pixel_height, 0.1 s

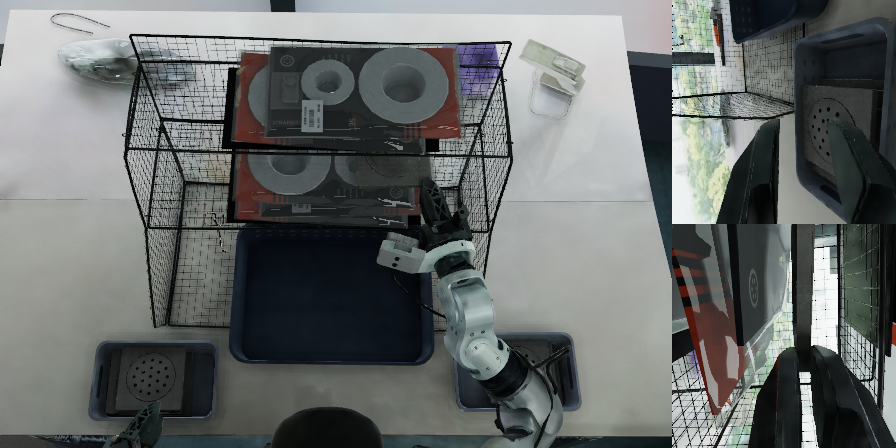R 127 847 415, -24 4 97, 8 -99 6, 9. L -247 1021 142, 33 51 80, -5 85 -52, 25. Camera 1147, 1 92 39, 100 -1 0

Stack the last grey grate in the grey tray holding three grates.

R427185313509500502491 L156415126500500500501
